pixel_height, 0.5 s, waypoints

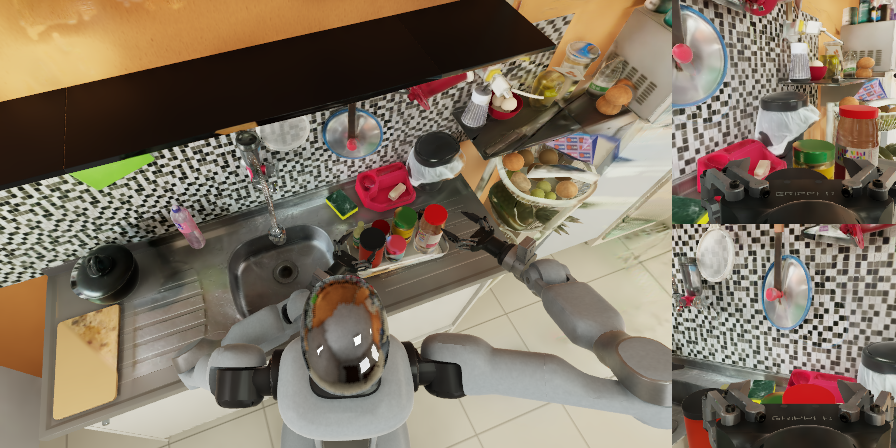R 329 965 623, -65 20 74, 75 0 66, 89. L 72 1044 606, 60 9 79, 79 0 -61, 96. Camera 1243, -1 84 54, 100 2 0

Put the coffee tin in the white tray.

R452220278500500500501 L361239236496501503501
